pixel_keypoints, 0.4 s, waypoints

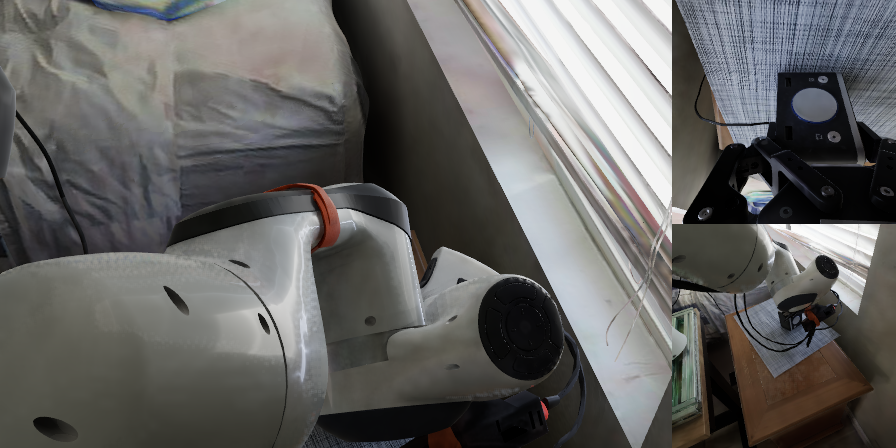R 39 150 891, -26 24 94, -89 31 -33, 77. Camera 788, 0 -73 -69

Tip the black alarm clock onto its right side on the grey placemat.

R578703502564702495511735508
